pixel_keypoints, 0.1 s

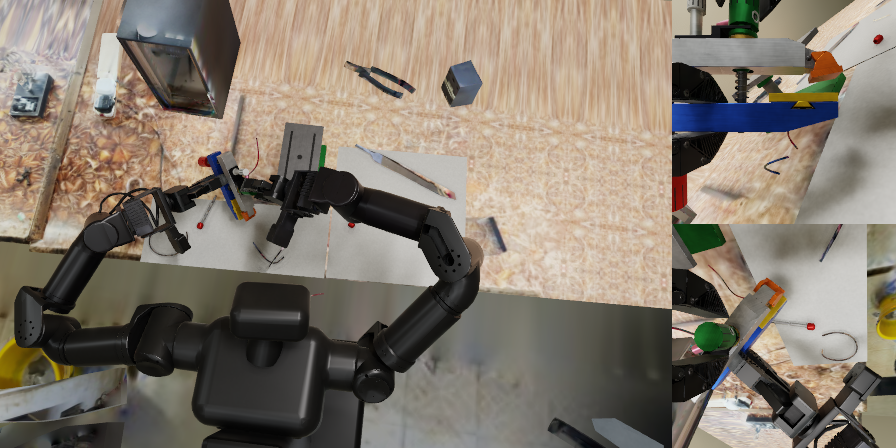R -214 -86 1324, -67 -10 74, -66 -38 -65, 39. L -302 -125 1400, 71 -45 54, -64 -8 77, 26. Camera 1445, 0 -28 -96

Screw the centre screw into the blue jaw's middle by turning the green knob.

R444451499427450502405446497 L350459500386430493390431507
